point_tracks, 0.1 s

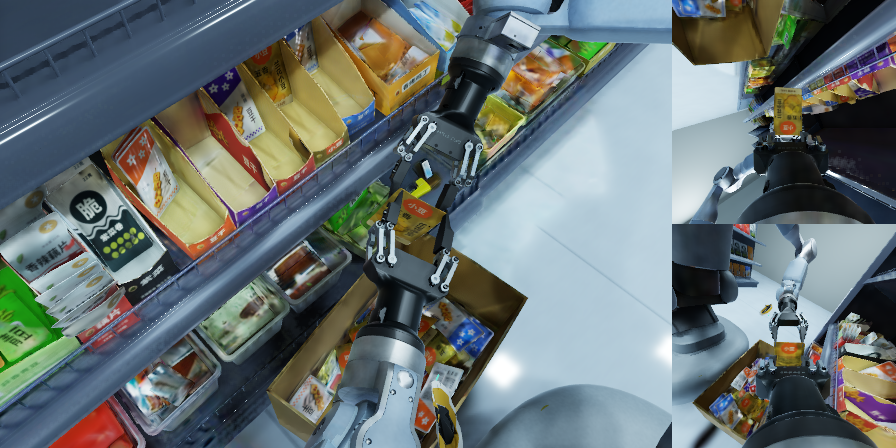R 95 -18 675, -42 91 4, -90 -41 -17, 58. L 103 -21 641, 27 -78 56, -90 -41 -14, 58. Camera 1179, 0 -53 -85
0: (453.1, 122.3, 0.671)
1: (438.6, 222.4, 0.682)
2: (384.6, 196.7, 0.669)
10: (402.4, 292.3, 0.573)
11: (393.5, 192.4, 0.635)
12: (451.4, 219.8, 0.646)

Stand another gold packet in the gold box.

0: (453.1, 122.2, 0.671)
1: (437.5, 221.8, 0.681)
2: (385.9, 197.3, 0.669)
10: (402.3, 292.4, 0.573)
11: (395.8, 193.5, 0.635)
12: (449.1, 218.8, 0.645)
